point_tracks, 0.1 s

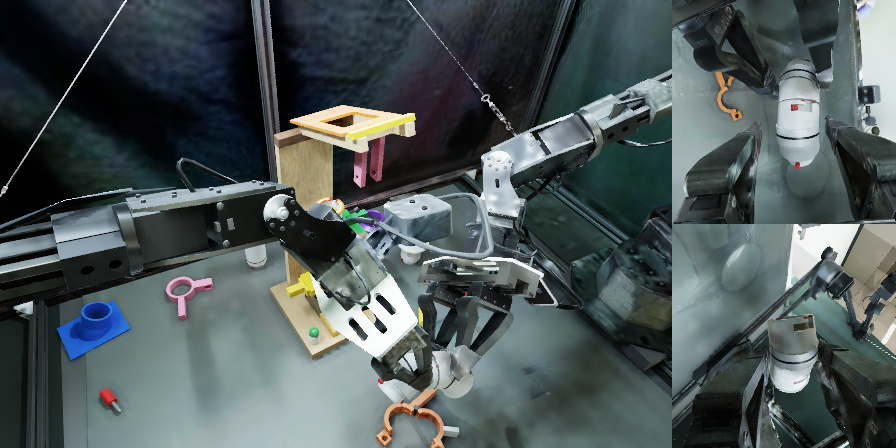R 111 142 469, -31 92 -22, 36 -10 -93, 36. L 70 135 456, 58 66 48, 37 31 -88, 52. Camera 633, 1 -74 -67
0: (473.9, 252.8, 0.496)
1: (429.8, 359.0, 0.495)
2: (461.6, 368.8, 0.443)
10: (336.9, 288.9, 0.398)
11: (426.4, 383.5, 0.425)
12: (389.6, 341.8, 0.487)

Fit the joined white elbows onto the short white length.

0: (474.0, 252.9, 0.496)
1: (439.5, 362.1, 0.478)
2: (450.8, 365.5, 0.460)
10: (338.8, 296.9, 0.399)
11: (427.0, 392.9, 0.424)
12: (390.3, 349.6, 0.488)
